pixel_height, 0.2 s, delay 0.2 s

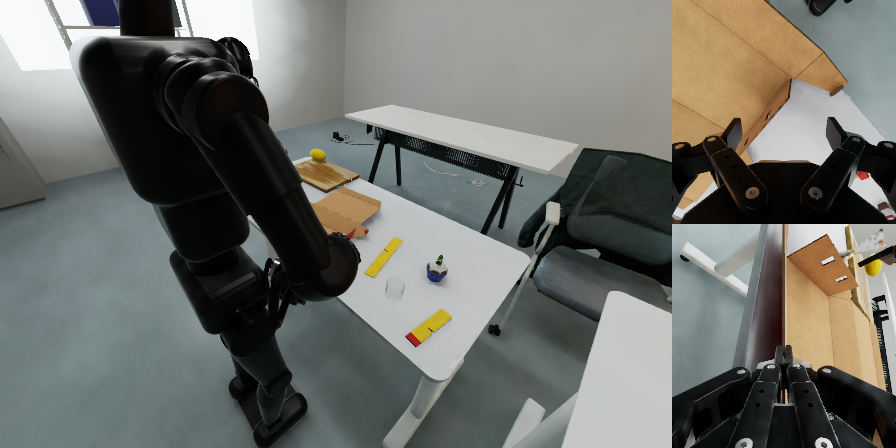R -114 570 654, -3 50 86, 39 -79 47, 4. L -201 520 809, 10 99 12, -99 9 5, 87. Camera 602, 1 58 82, 100 -1 0

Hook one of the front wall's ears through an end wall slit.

R302245045473500522496 L278211082500500500501
